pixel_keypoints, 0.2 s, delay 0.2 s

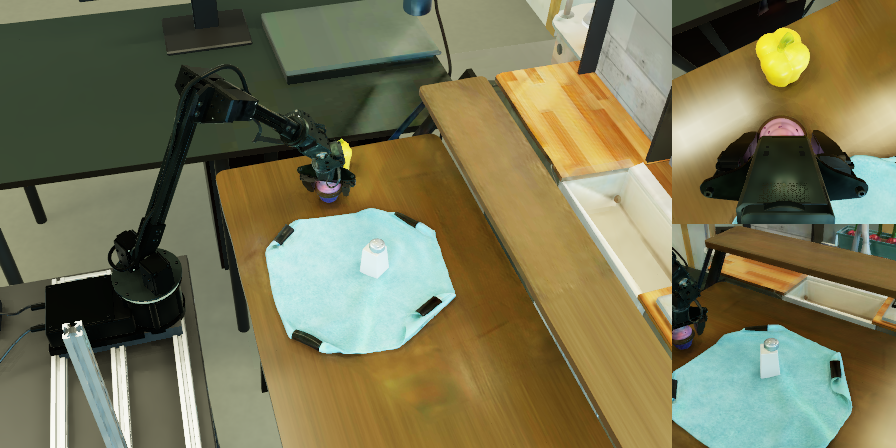R -12 -68 1452, 10 34 93, 98 14 -15, 55. Camera 1030, 0 -70 -72

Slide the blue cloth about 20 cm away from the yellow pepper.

R488381474473423476518433475
